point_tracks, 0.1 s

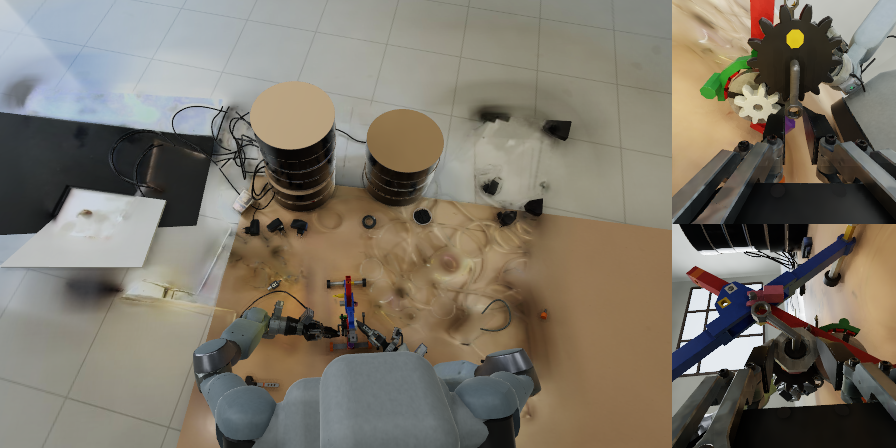R 81 357 1367, -75 -58 32, 4 44 90, 41. L 4 397 1382, 98 18 10, 2 38 -92, 16. Camera 1517, 0 -40 -92
0: (385.2, 346.6, 1.329)
1: (358.7, 322.1, 1.339)
2: (358.5, 325.6, 1.394)
10: (304.5, 328.7, 1.370)
11: (337.3, 337.1, 1.365)
12: (337.1, 330.6, 1.398)

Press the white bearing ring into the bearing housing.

0: (385.1, 346.7, 1.329)
1: (358.5, 323.3, 1.358)
2: (358.5, 324.4, 1.376)
10: (303.1, 328.8, 1.371)
11: (335.9, 335.8, 1.374)
12: (335.7, 332.3, 1.392)
